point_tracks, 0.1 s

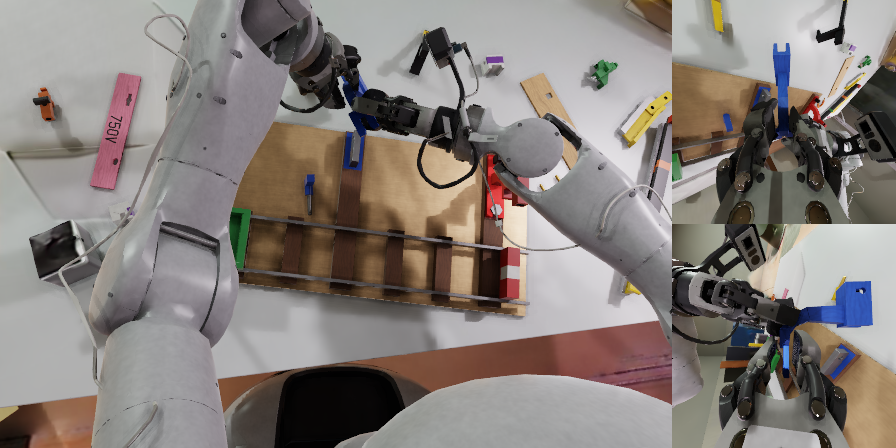R 35 -172 799, -92 -30 24, 28 -10 95, 23. L 16 -202 809, 41 13 91, 84 -45 -31, 15. Camera 868, 14 -23 -96
0: (439.9, 126.9, 0.770)
1: (356.3, 103.6, 0.778)
2: (363.4, 106.9, 0.820)
10: (310.0, 53.1, 0.700)
11: (356.5, 80.2, 0.804)
12: (336.7, 92.6, 0.814)

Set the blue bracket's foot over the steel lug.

0: (439.3, 127.2, 0.770)
1: (357.7, 104.9, 0.789)
2: (361.1, 106.4, 0.809)
10: (310.3, 53.1, 0.700)
11: (352.4, 82.9, 0.806)
12: (341.0, 90.1, 0.812)
